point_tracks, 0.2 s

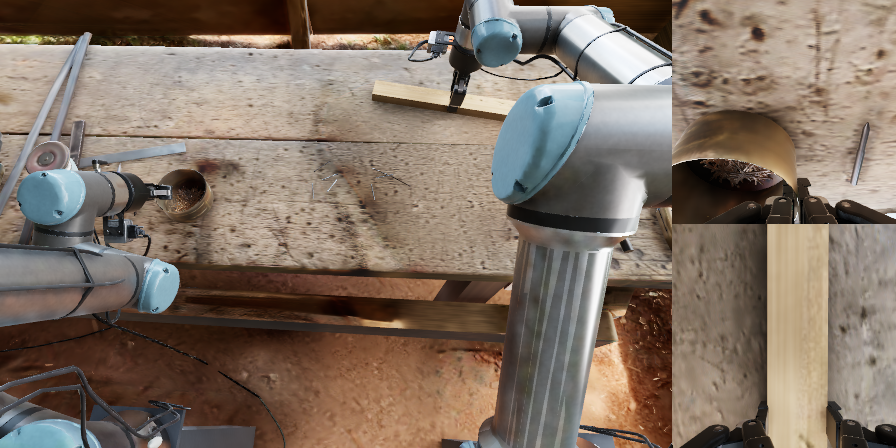R 287 -302 968, 4 45 89, 24 -87 43, 47. L -380 -71 855, 6 -11 99, -100 -3 5, 6. Camera 763, -3 -45 -89
0: (466.6, 59.6, 0.861)
1: (452.4, 110.3, 0.954)
2: (455.5, 89.8, 0.983)
10: (126.9, 192.7, 0.736)
11: (153.2, 190.6, 0.856)
12: (165.1, 190.9, 0.854)

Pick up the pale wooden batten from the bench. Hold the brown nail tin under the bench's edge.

0: (466.9, 57.3, 0.854)
1: (453.6, 102.3, 0.955)
2: (454.9, 94.1, 0.967)
10: (125.5, 190.5, 0.728)
11: (153.6, 188.8, 0.847)
12: (162.9, 189.0, 0.846)
